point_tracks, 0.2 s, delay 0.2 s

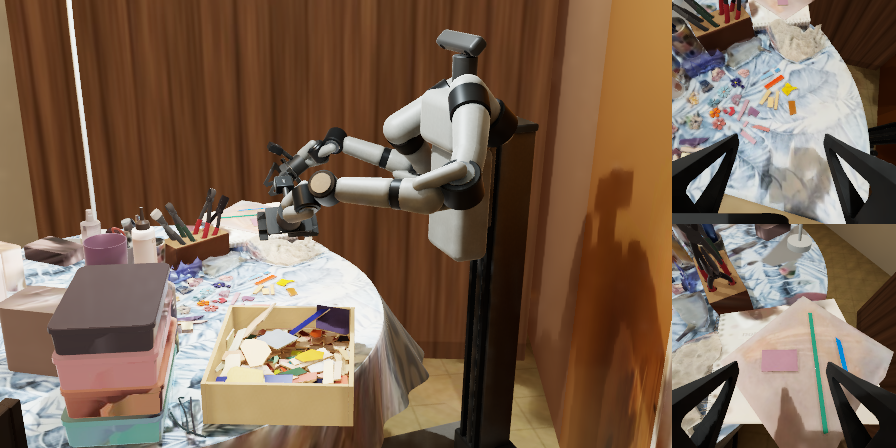R -204 -112 2368, -77 63 4, -24 -36 90, 89. L -120 25 1818, -15 40 90, 98 -8 20, 89. Camera 856, 0 -94 -34
0: (300.0, 163.0, 2.363)
1: (273.0, 193.3, 2.319)
2: (267.1, 182.2, 2.417)
10: (290.0, 213.4, 1.710)
11: (307.9, 232.6, 1.829)
12: (262.3, 236.4, 1.808)

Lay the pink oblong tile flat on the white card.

0: (300.7, 162.0, 2.361)
1: (274.2, 192.7, 2.315)
2: (267.8, 181.8, 2.414)
10: (290.0, 213.4, 1.710)
11: (308.1, 232.5, 1.829)
12: (262.2, 236.4, 1.807)
